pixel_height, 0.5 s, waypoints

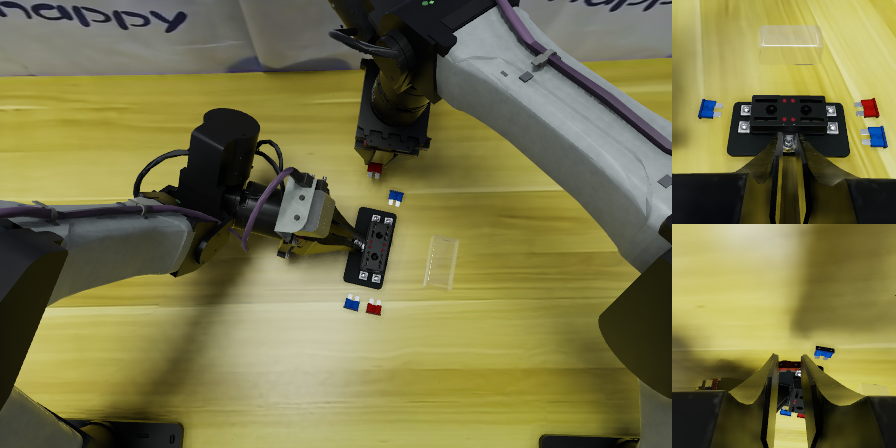R 39 552 222, -10 98 14, 98 12 -13, 18. L 9 582 118, 95 22 -22, -22 0 -97, 10. Camera 605, -2 97 23, 100 2 0

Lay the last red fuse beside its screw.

R381173028487512488482 L355241023500500500490
